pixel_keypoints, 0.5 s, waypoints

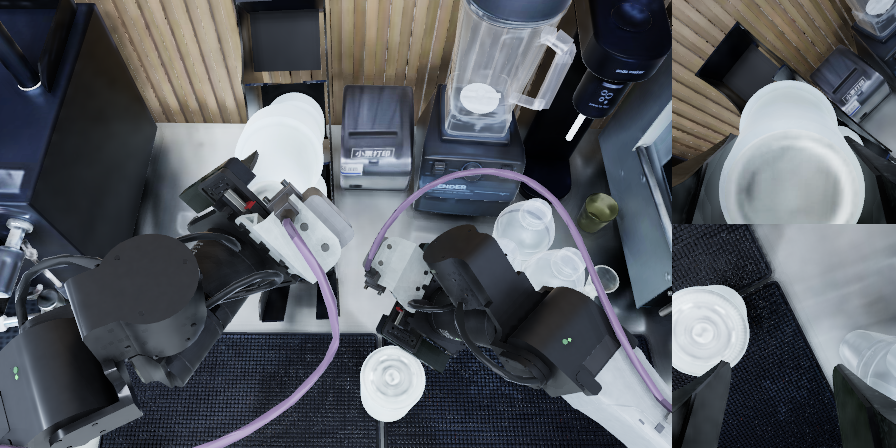R 108 116 714, -46 1 89, 48 -84 26, 65. L -55 -35 515, 49 -72 50, 67 67 31, 62. Camera 948, -2 -45 -89

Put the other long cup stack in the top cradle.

R634691520569726521597644526 L375465490453312448412279482
